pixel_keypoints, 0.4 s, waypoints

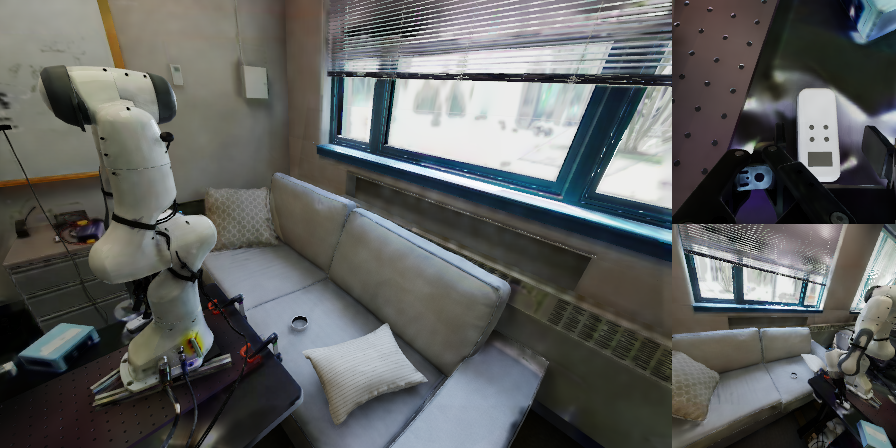R -636 289 872, -33 94 -5, -84 -27 46, 62. Camera 1043, 5 -90 -44

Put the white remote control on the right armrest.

R319593504314654504299636506
